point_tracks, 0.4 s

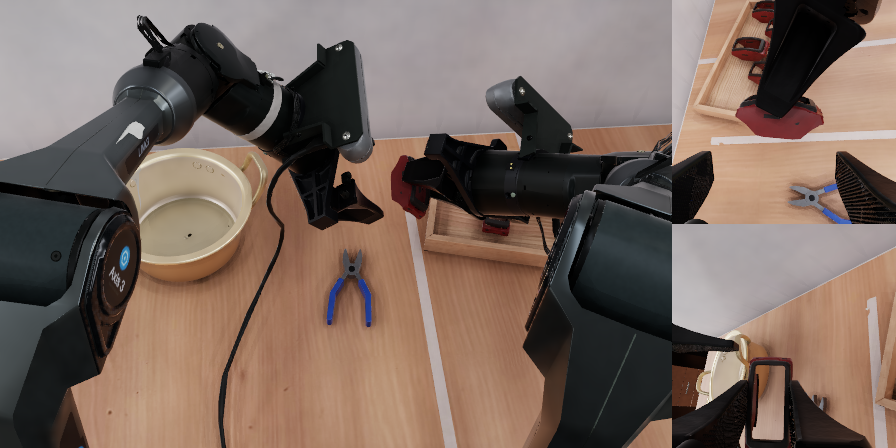R 91 -48 763, -70 -10 71, 64 37 68, 29. L 29 -47 754, 65 35 67, 7 86 -51, 81. Camera 713, 0 -61 -79
0: (528.5, 184.2, 0.678)
1: (411.4, 166.7, 0.746)
2: (438.0, 186.6, 0.779)
10: (281.6, 125.4, 0.673)
11: (370.1, 220.3, 0.728)
12: (360.6, 137.3, 0.780)

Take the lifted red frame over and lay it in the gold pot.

0: (528.7, 183.9, 0.677)
1: (413.5, 167.8, 0.748)
2: (436.4, 184.9, 0.777)
10: (295.9, 116.7, 0.670)
11: (384.8, 213.6, 0.722)
12: (379.2, 128.7, 0.772)
